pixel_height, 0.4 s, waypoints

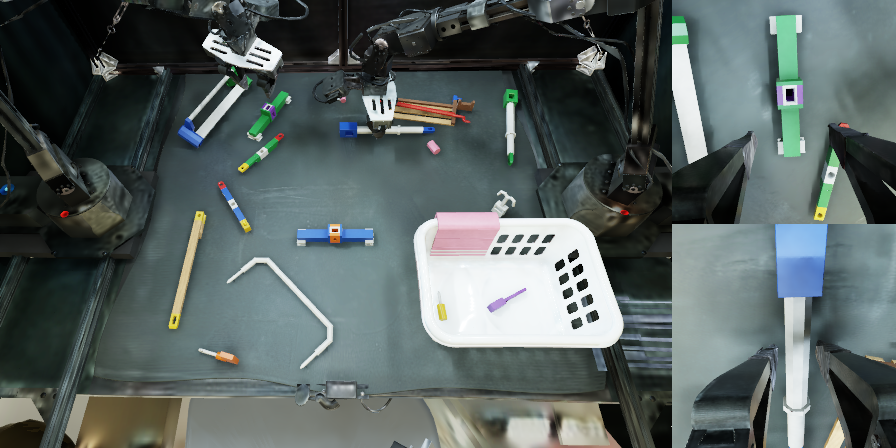R 78 662 614, -3 100 0, 0 0 100, 24. L -174 574 648, 11 97 23, 89 1 -45, 48. Camera 674, -2 87 50, 100 2 0

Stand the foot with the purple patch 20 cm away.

R379121038500501500499 L260085100488499507501
